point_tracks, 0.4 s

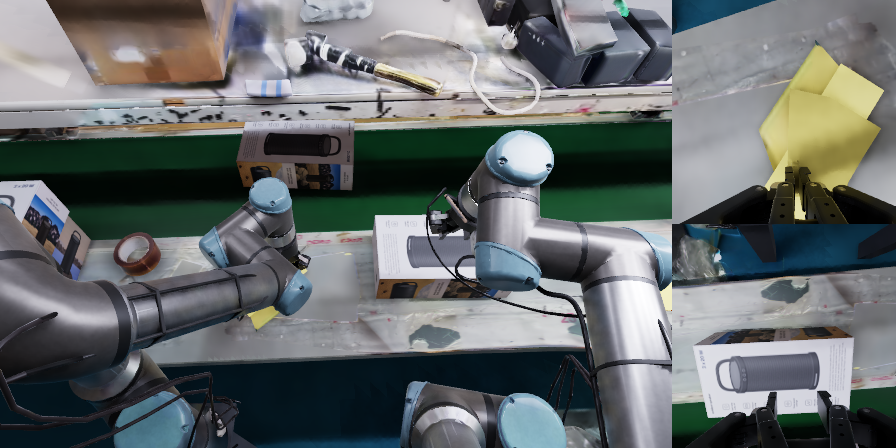R 231 18 807, 0 32 95, -100 -1 0, 44. L -124 118 1031, 0 56 83, -96 -22 15, 8. Camera 972, 0 -56 -83
0: (474.1, 211.4, 0.694)
1: (470.8, 233.2, 0.807)
2: (438.0, 233.0, 0.807)
10: (281.2, 246.4, 0.932)
11: (281.2, 269.7, 1.033)
12: (291.8, 272.4, 1.029)

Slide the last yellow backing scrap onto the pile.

0: (474.1, 211.4, 0.694)
1: (470.6, 233.1, 0.808)
2: (438.2, 232.8, 0.807)
10: (283.8, 246.3, 0.932)
11: (285.2, 269.9, 1.033)
12: (292.8, 271.9, 1.030)
